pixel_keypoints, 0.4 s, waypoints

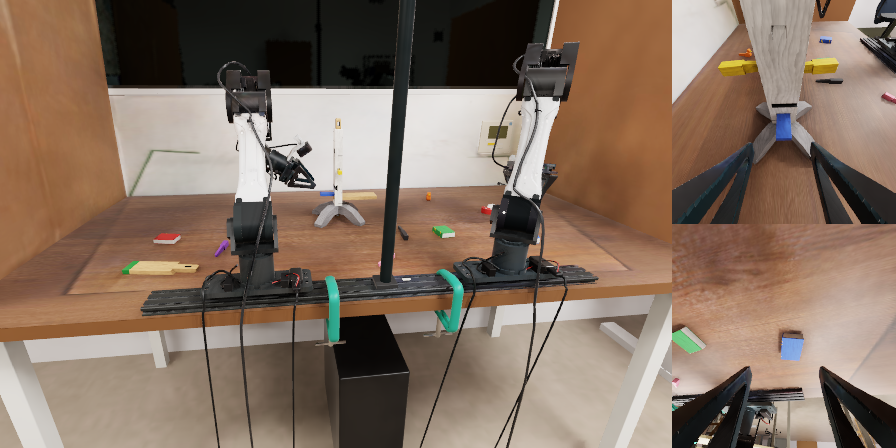R 515 -77 964, -8 98 21, 99 10 -8, 70. L -75 -124 1055, 85 45 29, 12 36 -92, 59. Camera 378, 0 -93 -36

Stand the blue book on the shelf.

R697411504677476494709479490 L439408500476443500474433500
